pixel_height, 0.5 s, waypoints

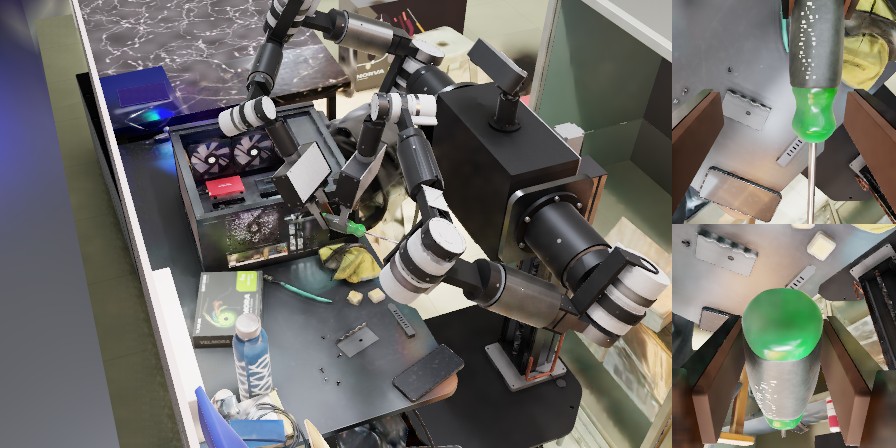R -19 1130 1300, 45 87 -23, 45 0 90, 29. L 28 1071 1254, -19 98 9, 44 0 90, 51. Camera 1392, 0 66 75, 100 0 0

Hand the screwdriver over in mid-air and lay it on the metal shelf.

R328219262500500500471 L349215328500499499499
